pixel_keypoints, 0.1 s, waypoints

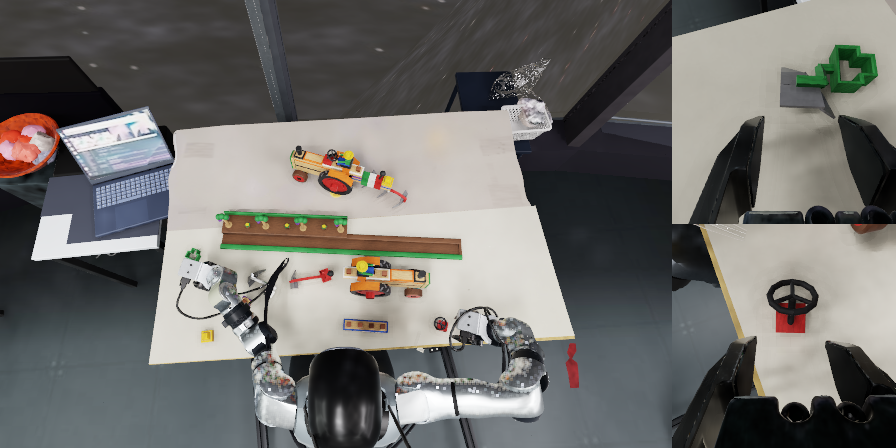R 327 279 925, -48 18 86, 27 -90 35, 47. L -403 148 1008, -67 1 74, 32 -90 31, 48. Camera 1031, -2 -37 -93

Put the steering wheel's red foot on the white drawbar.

R660661497619675497624634500 L381580495369555494357591491
